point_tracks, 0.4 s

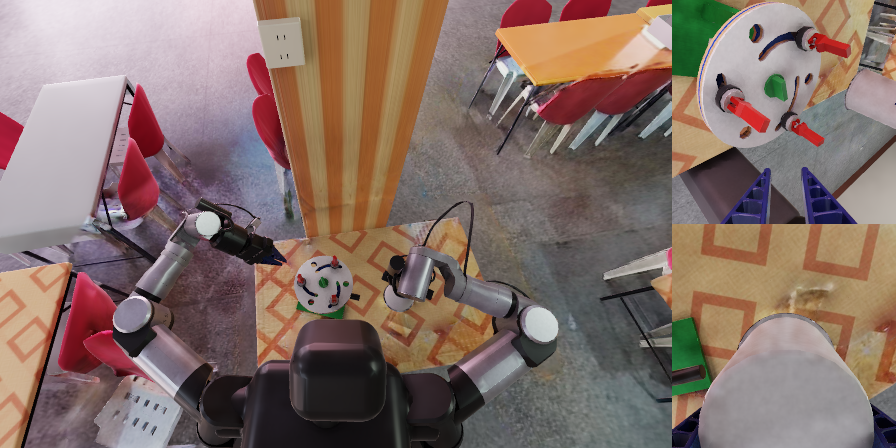R 222 205 981, 12 26 96, 91 36 -21, 88. L -176 122 984, 69 39 61, 72 -48 -51, 22. Camera 1314, -2 -48 -88
0: (408.6, 284.9, 0.866)
1: (388.8, 280.5, 0.992)
2: (420.6, 294.1, 0.970)
10: (250.1, 249.0, 0.911)
11: (286.0, 259.0, 0.973)
12: (277.9, 264.3, 0.994)

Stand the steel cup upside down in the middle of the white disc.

0: (387.9, 276.3, 0.833)
1: (373.1, 277.2, 0.952)
2: (394.5, 280.7, 0.946)
10: (250.0, 249.0, 0.911)
11: (286.0, 259.0, 0.973)
12: (277.8, 264.3, 0.995)
